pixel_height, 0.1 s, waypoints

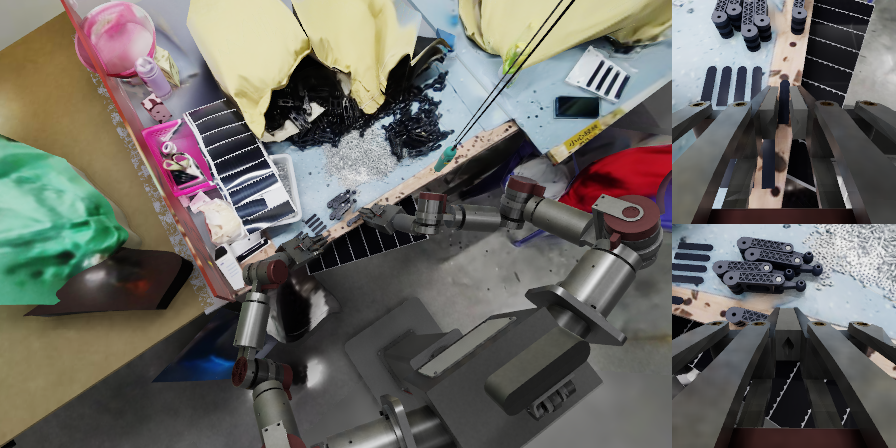R 94 1367 421, -43 82 39, 67 0 74, 0. L -51 1388 327, 50 74 45, 67 0 -75, 10. Camera 1406, 0 96 27, 100 0 0

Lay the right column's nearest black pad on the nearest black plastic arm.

R364212039500499499500 L321240024500499501499
